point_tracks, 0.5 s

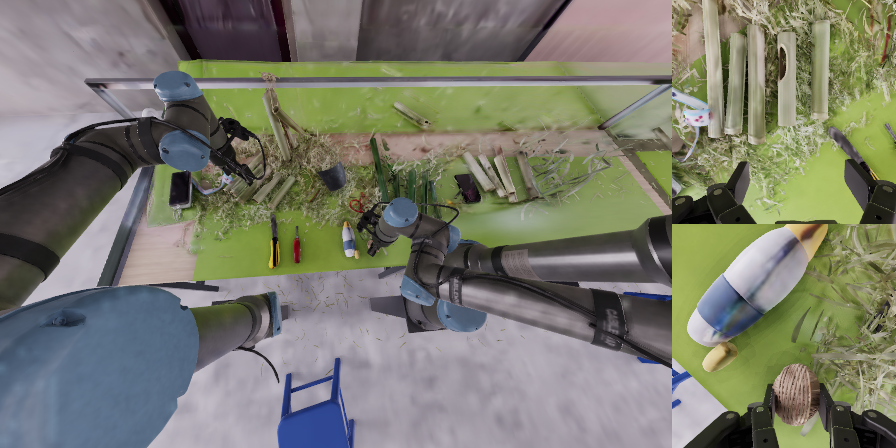R 155 89 756, -4 38 92, 59 -74 33, 42. L -337 -157 663, -3 38 93, 89 43 -14, 87. Camera 760, 4 -38 -92
0: (382.7, 236.8, 0.645)
1: (370.5, 252.2, 0.746)
2: (378.5, 240.3, 0.766)
10: (222.6, 155.0, 0.551)
11: (253.0, 185.5, 0.655)
12: (228.1, 173.4, 0.670)

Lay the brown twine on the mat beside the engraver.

0: (381.8, 237.5, 0.654)
1: (372.2, 249.3, 0.761)
2: (375.7, 244.1, 0.770)
10: (222.6, 154.9, 0.551)
11: (253.1, 185.5, 0.655)
12: (228.1, 173.3, 0.670)
